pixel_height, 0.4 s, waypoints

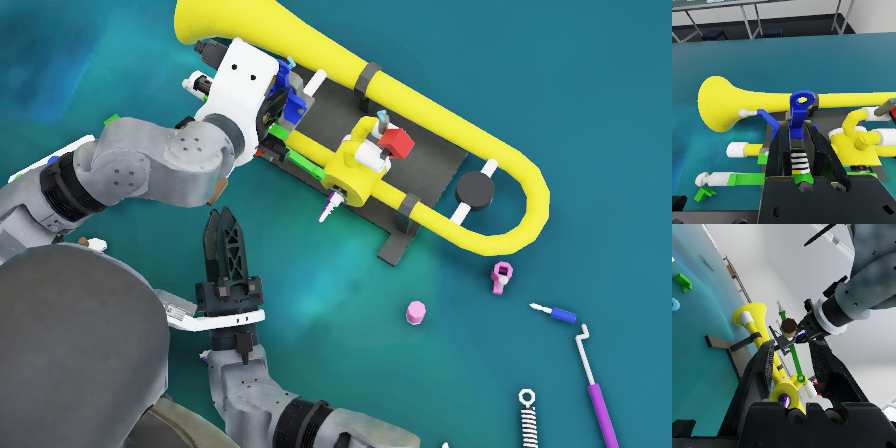R -119 828 324, -12 -34 93, 41 -87 -27, 35. L -59 787 454, 42 50 76, 86 4 -51, 12. Camera 949, 0 93 36, 100 0 0

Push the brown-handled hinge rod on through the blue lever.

R214222123501498501501 L279087163500500500488
